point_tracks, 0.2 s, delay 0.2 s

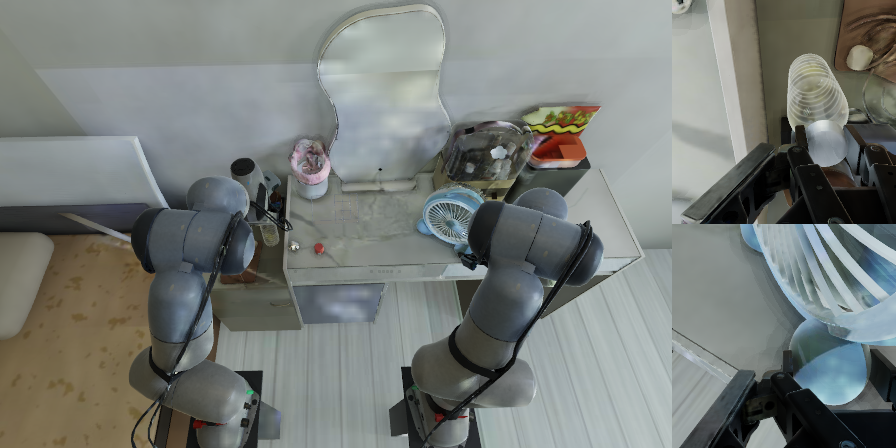R 459 94 1316, -38 -12 92, 83 -48 28, 59. L -258 -28 1369, 1 39 92, -100 0 1, 33. Camera 1369, -1 -51 -86
0: (492.9, 257.8, 1.206)
1: (458.4, 256.5, 1.305)
2: (474.9, 245.2, 1.327)
10: (258.7, 201.5, 1.258)
11: (258.0, 216.2, 1.369)
12: (272.6, 216.2, 1.368)

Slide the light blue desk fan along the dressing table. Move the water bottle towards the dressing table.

0: (468.4, 263.5, 1.185)
1: (443.6, 255.5, 1.296)
2: (453.8, 252.0, 1.303)
10: (260.0, 198.4, 1.265)
11: (254.7, 213.2, 1.376)
12: (277.7, 212.8, 1.376)
